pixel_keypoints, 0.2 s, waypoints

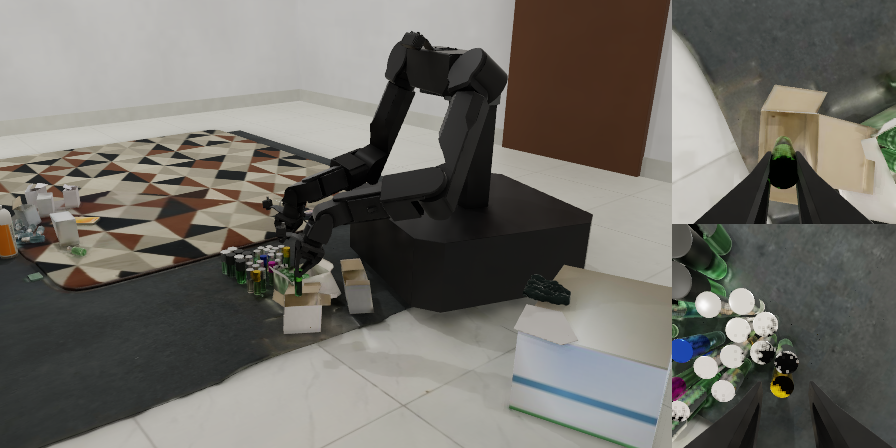R -171 46 2113, -26 86 44, 42 -32 85, 36. L -102 129 1715, -42 88 24, -16 -33 93, 18. Camera 879, 0 -94 -34

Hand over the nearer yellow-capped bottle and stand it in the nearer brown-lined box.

R459478499447530497456520501 L480516500461571496462577503
